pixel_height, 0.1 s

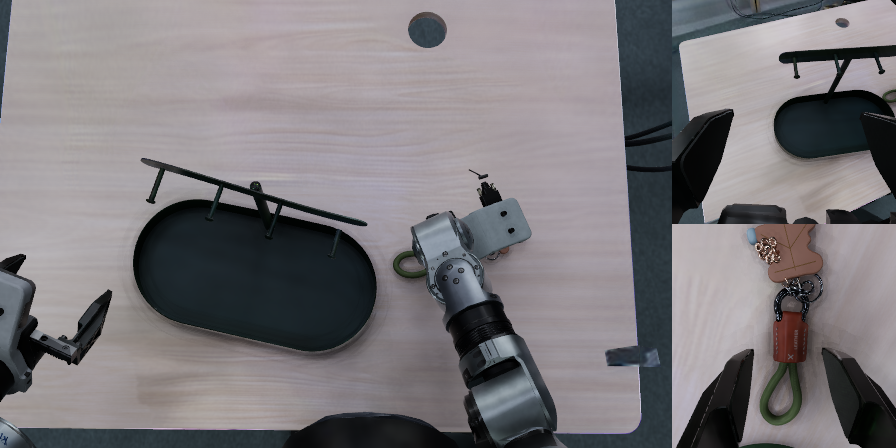R 143 1034 191, 22 96 14, 35 5 -93, 45. L -246 777 115, 33 57 75, 92 -3 -39, 82. Camera 1065, 0 98 21, 100 0 0

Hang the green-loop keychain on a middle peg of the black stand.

R456256015499501500494
